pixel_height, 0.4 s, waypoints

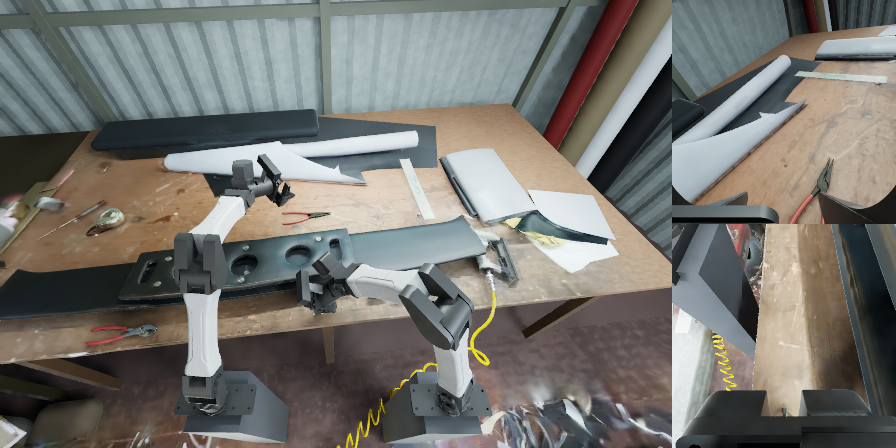R -60 857 345, -62 77 -11, -13 4 99, 3. L -183 704 741, 68 32 66, 62 23 -75, 74. Camera 872, 0 77 63, 100 0 0

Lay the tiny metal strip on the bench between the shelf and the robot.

R316310022501499505497 L296203083482514503501
